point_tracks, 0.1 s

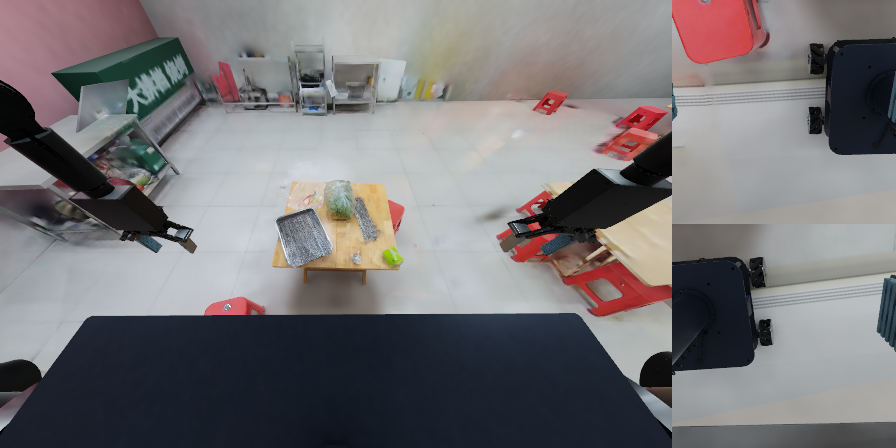R 435 61 437, -4 62 78, 100 8 -1, 84. L -426 69 503, 0 62 78, 100 2 -1, 84. Base. Camera 1035, 0 -61 -79
0: (576.5, 216.2, 0.344)
1: (500.3, 248.2, 0.438)
2: (545.7, 251.8, 0.437)
10: (140.4, 221.3, 0.409)
11: (196.2, 250.0, 0.502)
12: (157.7, 249.3, 0.504)
base: (0.000, 0.000, 0.000)

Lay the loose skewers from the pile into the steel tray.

10: (140.3, 221.3, 0.409)
11: (196.2, 250.0, 0.502)
12: (157.6, 249.2, 0.504)
base: (0.009, -0.004, 0.018)
